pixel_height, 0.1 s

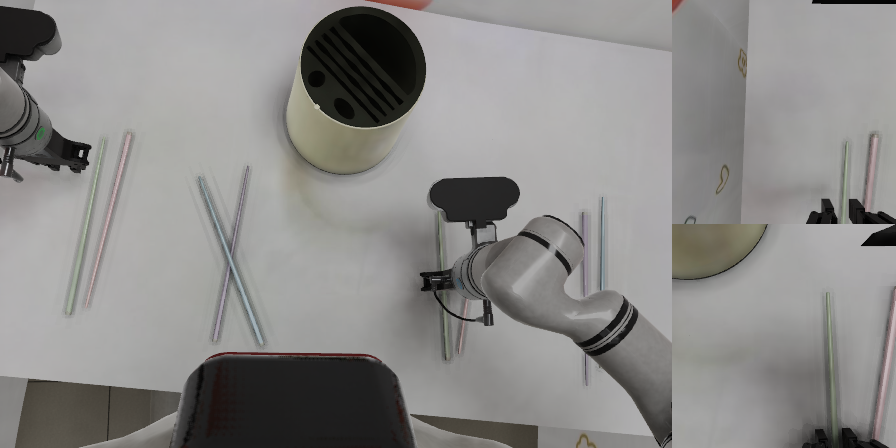R 232 895 49, 0 100 0, 100 0 4, 18. L -261 836 193, 0 100 -1, 100 0 -9, 19. Camera 905, 9 99 14, 100 -9 0

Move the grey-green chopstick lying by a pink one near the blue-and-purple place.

R444283012500500500501 L065163069500500500501
